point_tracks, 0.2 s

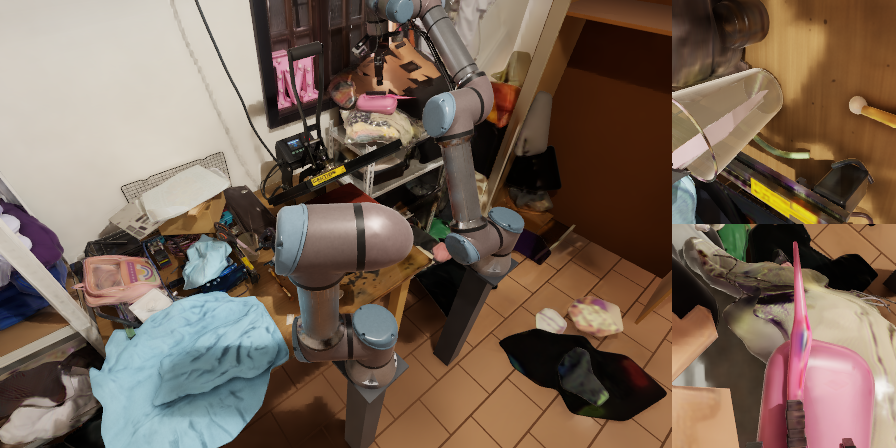R 170 -560 1389, 12 69 71, -14 72 -68, 42. L -243 108 1190, -73 41 55, 48 88 -2, 49. Camera 1018, 0 -73 -69
0: (378.6, 47.9, 1.303)
1: (380.3, 76.6, 1.410)
2: (379.3, 83.7, 1.367)
10: (286.4, 242.7, 1.123)
11: (268.0, 265.6, 1.189)
12: (258.0, 247.3, 1.190)

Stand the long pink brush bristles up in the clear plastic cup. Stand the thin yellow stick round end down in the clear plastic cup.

0: (378.6, 47.9, 1.303)
1: (380.3, 76.5, 1.410)
2: (379.3, 83.7, 1.367)
10: (289.2, 249.2, 1.092)
11: (279.5, 273.0, 1.173)
12: (263.5, 261.9, 1.161)
